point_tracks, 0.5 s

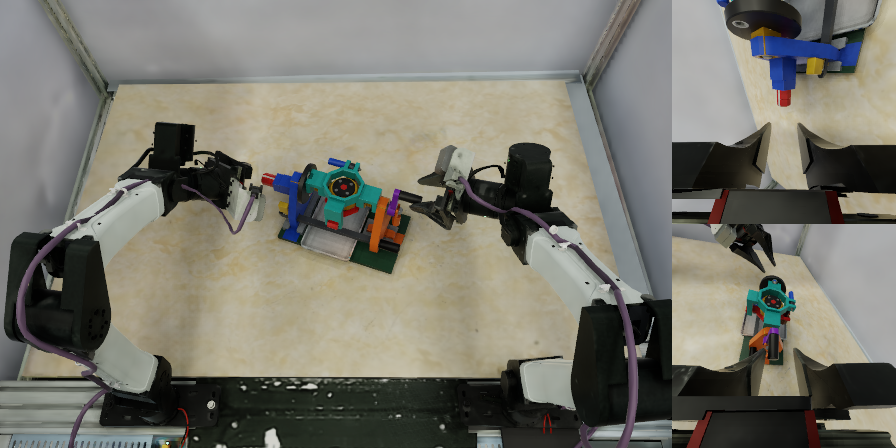R 143 -52 908, -88 -21 43, 32 -92 20, 44. L -174 -88 1010, 67 -6 74, -22 94 28, 41. Camera 953, -4 -49 -87
0: (489.3, 207.4, 0.856)
1: (413.7, 210.6, 0.901)
2: (424.6, 176.5, 0.914)
10: (189.7, 177.8, 0.922)
11: (242.0, 193.3, 1.019)
12: (247.5, 162.5, 1.002)

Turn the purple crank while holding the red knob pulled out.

0: (509.1, 219.1, 0.841)
1: (430.8, 225.9, 0.883)
2: (440.8, 188.4, 0.899)
10: (189.8, 177.9, 0.922)
11: (241.9, 193.6, 1.019)
12: (247.5, 162.2, 1.002)
